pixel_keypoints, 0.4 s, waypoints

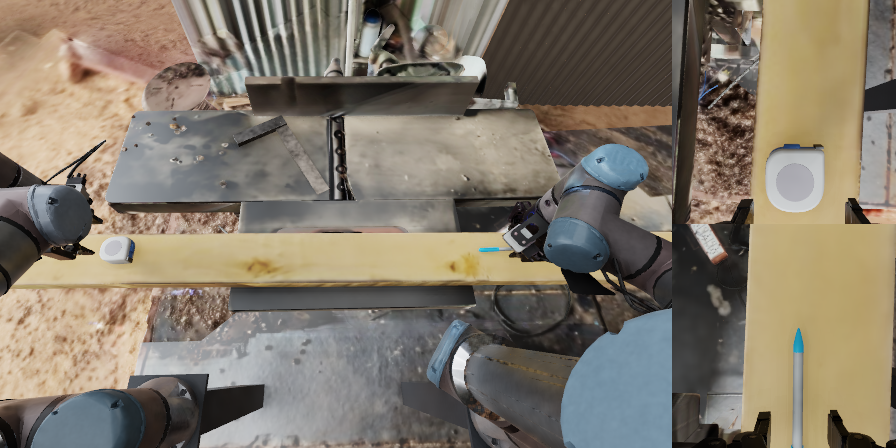R 414 50 745, -1 44 90, 4 90 -44, 44. L -515 27 667, -2 43 90, 7 90 -43, 66. Camera 752, 1 -44 -90

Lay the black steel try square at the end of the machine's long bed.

R724477413683495430693539423 L211479500252546502262494498
